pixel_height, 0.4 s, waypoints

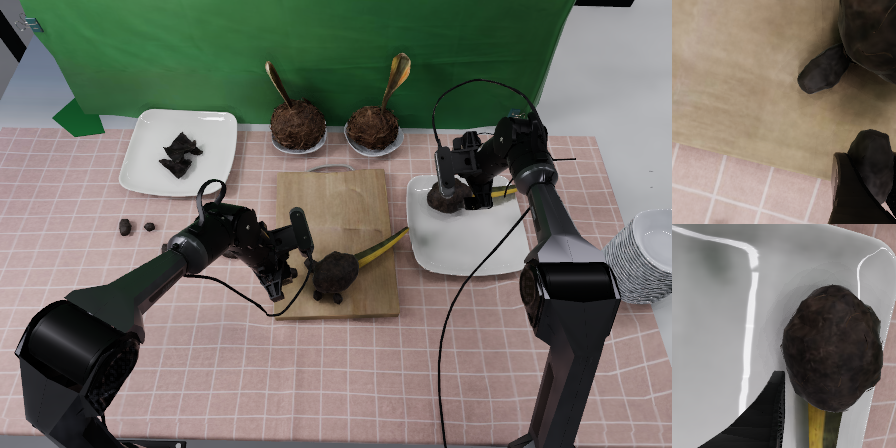R 257 762 535, -15 95 28, -13 -30 94, 90. L -81 795 351, 28 96 7, 28 -1 -96, 20. Camera 863, 2 87 50, 100 -2 0

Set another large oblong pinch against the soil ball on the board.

R460182102500500500501 L303283039500509500487
